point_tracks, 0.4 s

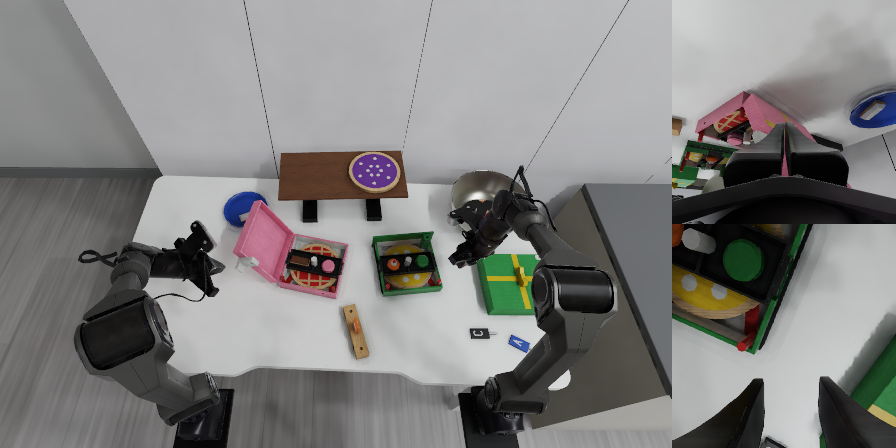R 316 89 969, -16 52 84, 87 -33 37, 30. L -277 103 932, 44 14 89, -62 -67 41, 0. Camera 982, 0 -55 -84
0: (488.5, 235.9, 0.868)
1: (457.1, 263.9, 0.959)
2: (472.3, 256.5, 0.978)
10: (178.8, 265.1, 0.826)
11: (216.9, 264.6, 0.936)
12: (221.1, 270.7, 0.928)

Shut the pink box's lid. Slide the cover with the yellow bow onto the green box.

0: (514.3, 243.8, 0.862)
1: (481.0, 267.6, 0.961)
2: (498.5, 262.4, 0.973)
10: (180.0, 266.0, 0.827)
11: (218.6, 266.1, 0.937)
12: (222.7, 272.1, 0.928)
